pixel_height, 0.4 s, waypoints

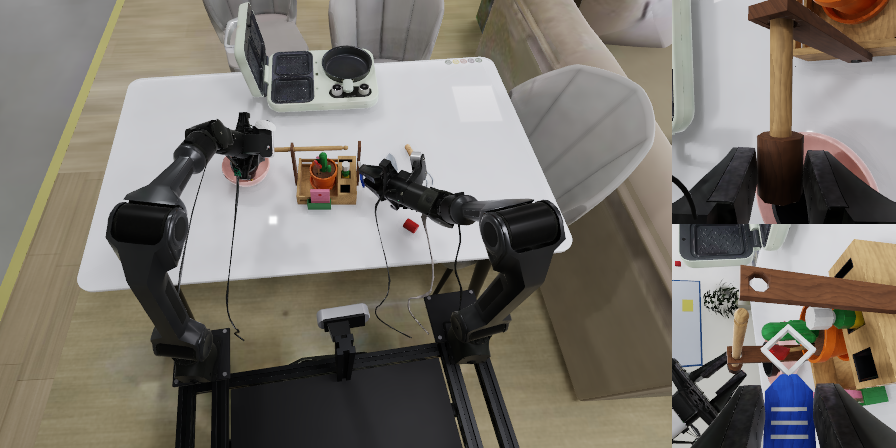R 70 742 559, -72 30 63, 28 95 -14, 24. L -198 737 638, 27 80 54, -2 56 -83, 24. Camera 885, -1 87 50, 100 1 0

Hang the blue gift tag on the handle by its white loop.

R363161175503507523490 L259150148500500500489
